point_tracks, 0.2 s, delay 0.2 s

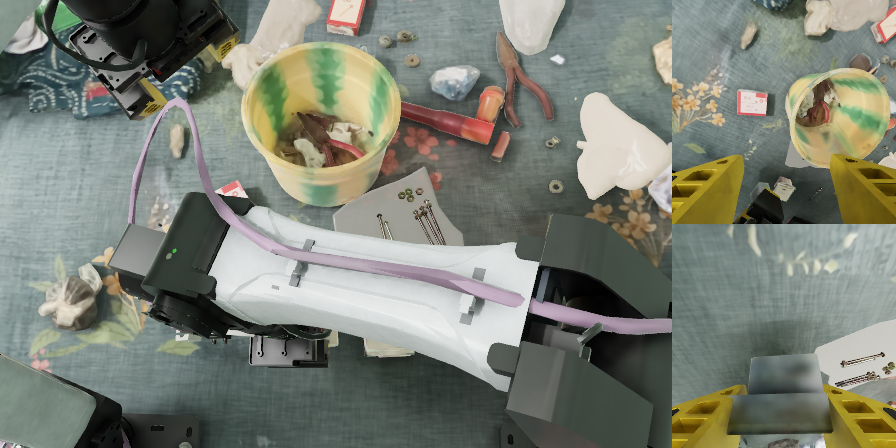R -21 96 606, 29 26 92, 1 -96 27, 46. L -134 -135 527, 12 16 98, 77 -64 1, 58. Camera 690, -3 -37 -93
0: (269.8, 301.8, 0.495)
1: (315.0, 351.3, 0.597)
2: (316.3, 286.5, 0.614)
10: (121.6, 1.2, 0.409)
11: (219.0, 45.0, 0.527)
12: (151.2, 100.4, 0.526)

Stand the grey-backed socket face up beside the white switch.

0: (267.7, 310.6, 0.535)
1: (333.9, 353.0, 0.626)
2: (331.9, 305.5, 0.643)
10: (121.8, 1.3, 0.409)
11: (219.5, 44.6, 0.527)
12: (150.7, 100.8, 0.526)
